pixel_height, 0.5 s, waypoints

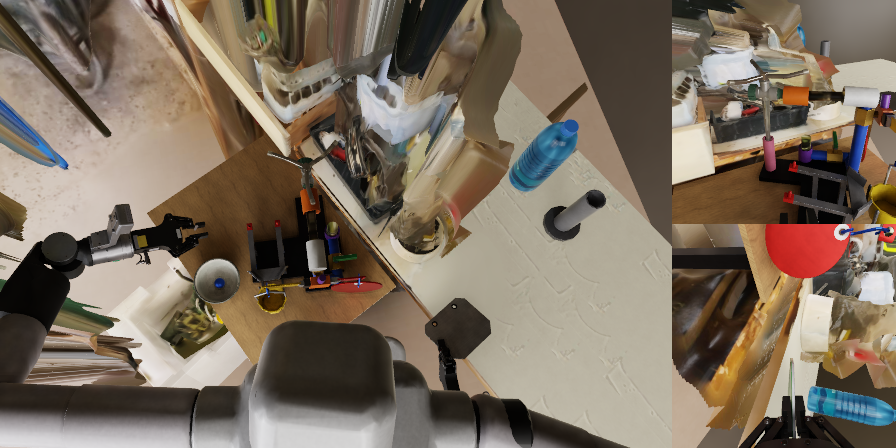R 245 1186 95, -10 30 95, -3 -95 30, 3. L -269 1082 321, 89 35 29, 31 0 -95, 17. Camera 1223, 1 95 30, 100 -1 0

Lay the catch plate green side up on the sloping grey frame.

R441344040500500500497 L201230141500500500501
